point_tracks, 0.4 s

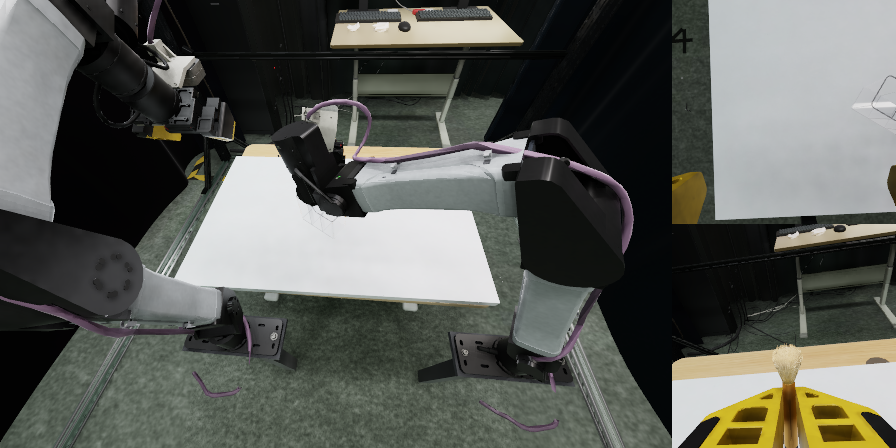R -29 -182 529, 5 -69 72, 100 8 1, 5. L -251 -165 438, 9 14 99, 99 4 -9, 93. Camera 563, -4 -58 -81
0: (317.4, 170.8, 0.443)
1: (317.3, 141.7, 0.529)
2: (328.7, 142.7, 0.530)
10: (142.0, 88.6, 0.320)
11: (229.3, 134.7, 0.433)
12: (171.3, 134.4, 0.443)

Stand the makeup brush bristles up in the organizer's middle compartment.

0: (316.8, 199.4, 0.494)
1: (318.3, 168.8, 0.580)
2: (326.5, 169.5, 0.580)
10: (142.0, 88.7, 0.320)
11: (229.6, 134.7, 0.433)
12: (171.1, 134.4, 0.443)
